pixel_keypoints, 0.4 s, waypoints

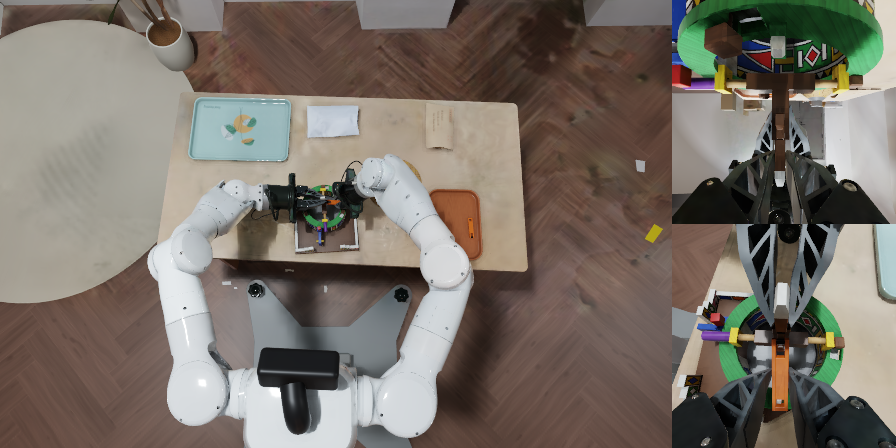R 9 -67 1344, -48 24 84, -9 -97 23, 14. L -41 -74 1303, 97 0 25, -6 -97 25, 8. Camera 1398, -1 -26 -97

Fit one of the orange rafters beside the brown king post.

R526450504503472502502463500 L446462500486458499487467501
